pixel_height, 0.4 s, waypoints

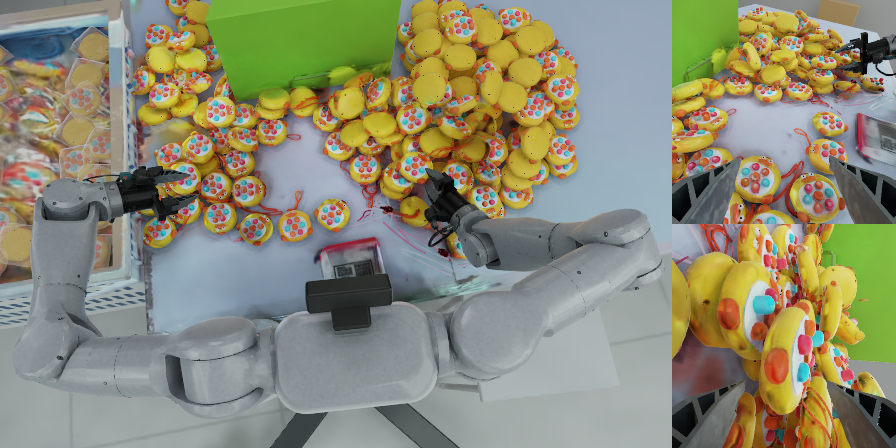R 221 1125 485, -43 38 82, -11 -92 37, 54. L -344 998 411, 80 47 38, 50 -15 -85, 60. Camera 1224, -1 95 31, 100 1 0

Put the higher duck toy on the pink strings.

R422173091500499500489 L191188226500500500501
